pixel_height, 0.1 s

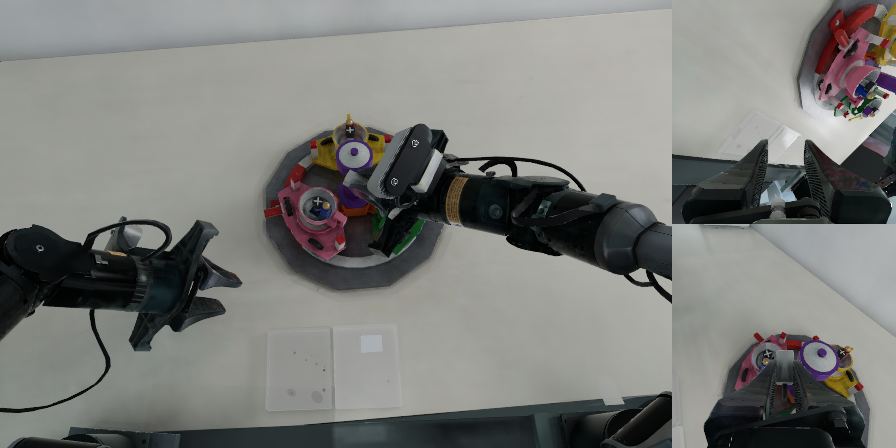R 15 527 309, -73 51 46, 47 -12 87, 16. L -162 563 180, 56 81 16, 55 -51 66, 37. Camera 695, -4 90 43, 100 4 0

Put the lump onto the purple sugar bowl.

R345204160501486495484 L231292131487493491501
